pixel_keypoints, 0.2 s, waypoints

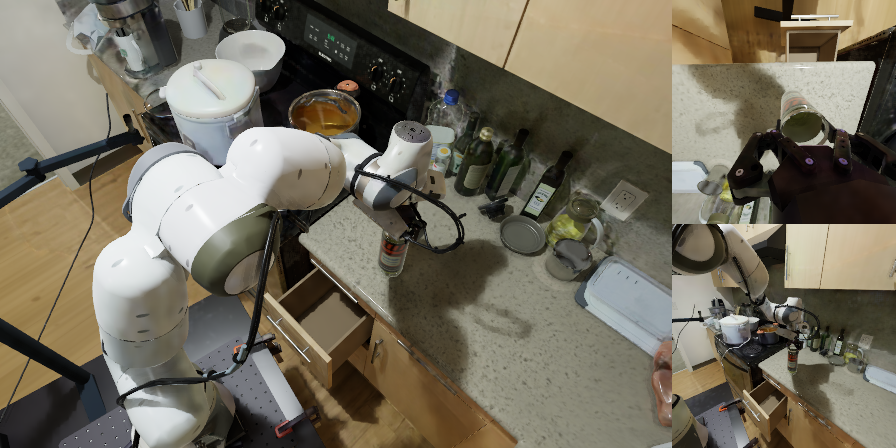R 152 19 1077, 2 56 83, -68 -60 42, 74. Camera 1528, 0 -57 -82

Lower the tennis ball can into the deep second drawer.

R564470499567522507552503492
